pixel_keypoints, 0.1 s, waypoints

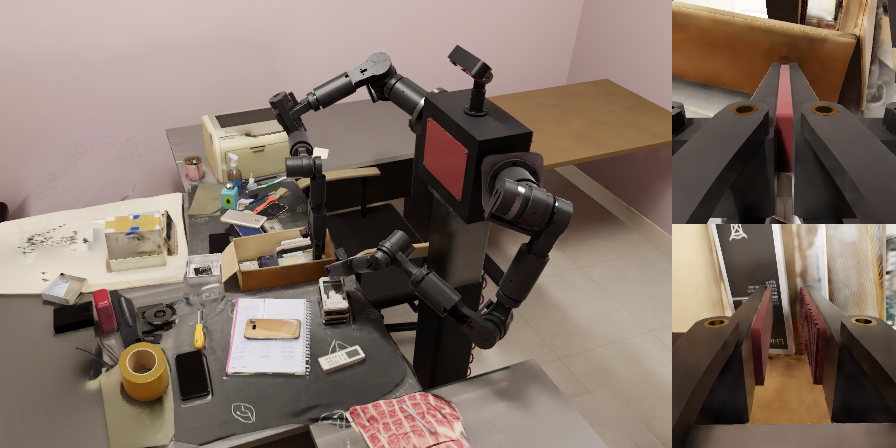R -61 121 2030, -3 81 59, -22 -58 78, 17. L -24 141 1955, -39 13 91, 87 -27 41, 0. Camera 1282, 0 -83 -56

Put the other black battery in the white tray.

R481514498482562501481554497 L508564500495566500490569500
